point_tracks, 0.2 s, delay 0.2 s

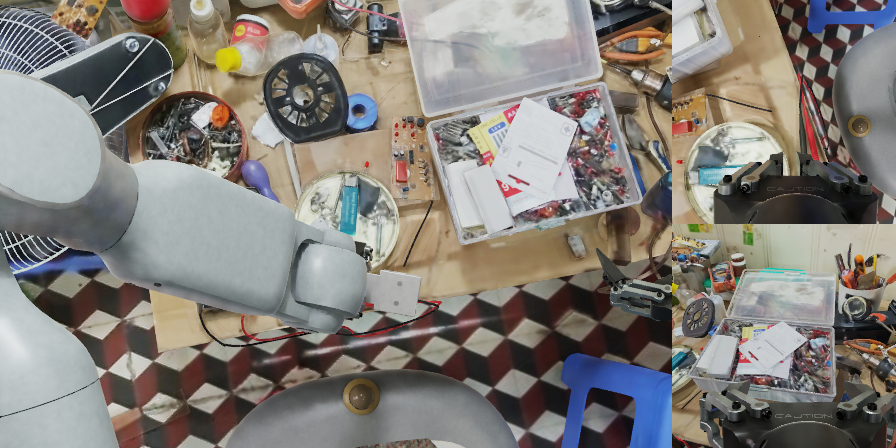R 346 10 965, -30 -61 73, 93 -36 8, 101. L 34 72 1087, 18 6 98, -16 99 -3, 15. Camera 1165, 0 -19 -98
0: (700.6, 304.1, 0.878)
1: (588.7, 252.2, 0.960)
2: (682.9, 214.1, 0.970)
10: (347.4, 280.0, 0.969)
11: (360.2, 293.0, 1.086)
12: (364.6, 266.2, 1.088)

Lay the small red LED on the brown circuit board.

10: (348.0, 253.6, 0.966)
11: (357.4, 269.6, 1.083)
12: (369.4, 245.5, 1.083)
